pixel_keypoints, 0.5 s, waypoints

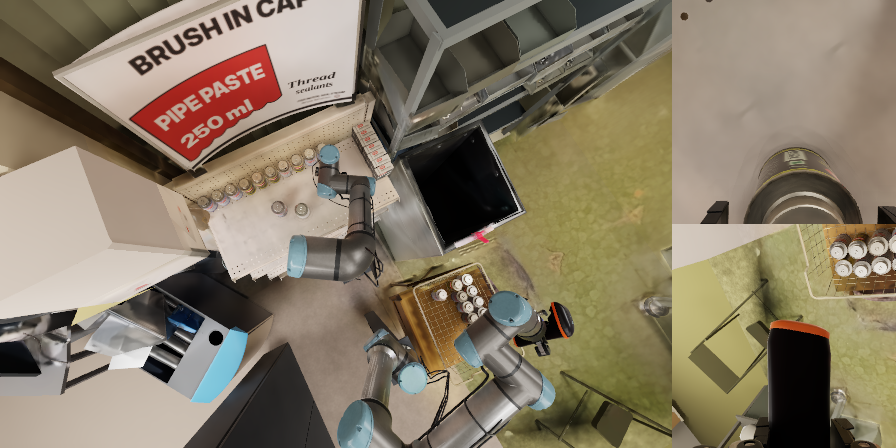R 585 319 803, 67 43 61, -4 -79 61, 40. L -22 -216 1346, 0 15 99, -98 -19 3, 88. Camera 1365, -1 -16 -99

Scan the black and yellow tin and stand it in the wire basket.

R691651500703670515699659485 L495422508485432507506438507
